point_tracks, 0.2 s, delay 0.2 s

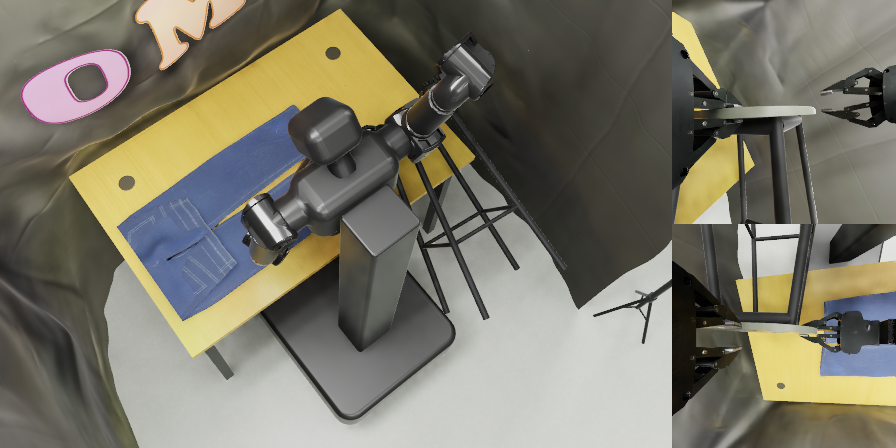R 279 -377 2300, -20 3 98, -51 -86 -8, 27. L 160 -301 2405, 77 -46 43, 46 88 11, 13. Camera 2400, 0 -37 -93
0: (440.1, 92.9, 2.182)
1: (430.8, 107.4, 2.302)
2: (423.3, 94.1, 2.298)
10: (357.4, 145.7, 2.353)
11: (388.3, 134.7, 2.407)
12: (383.6, 125.4, 2.403)

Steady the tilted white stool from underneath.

0: (440.2, 93.4, 2.183)
1: (431.0, 108.2, 2.302)
2: (423.3, 94.7, 2.299)
10: (357.3, 142.2, 2.341)
11: (387.6, 128.2, 2.390)
12: (384.6, 122.6, 2.388)
